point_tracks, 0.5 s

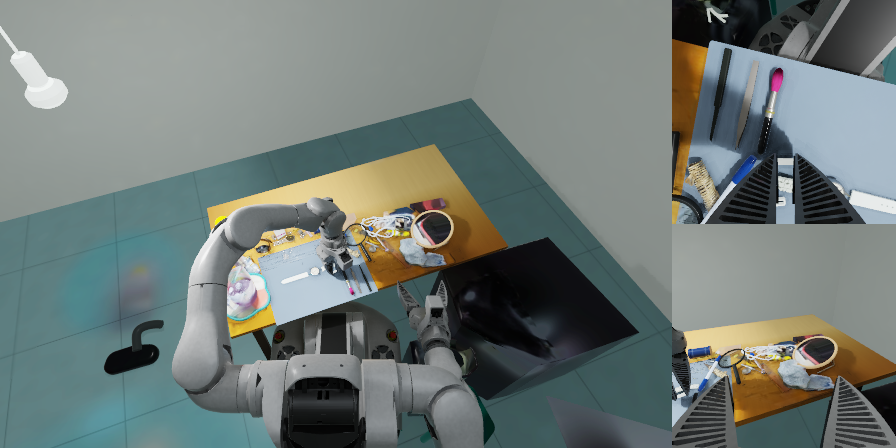R 256 185 1200, 1 -53 85, 100 0 -1, 119. L -7 166 1424, 3 58 82, -84 46 -30, 18. Camera 1287, -2 -57 -82
0: (427.5, 313.1, 1.098)
1: (397.2, 284.6, 1.201)
2: (442.9, 284.6, 1.199)
10: (333.1, 252.8, 1.326)
11: (329.8, 272.6, 1.418)
12: (338.5, 267.4, 1.429)

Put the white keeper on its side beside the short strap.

10: (332.7, 253.3, 1.331)
11: (329.9, 272.5, 1.425)
12: (337.4, 268.1, 1.435)
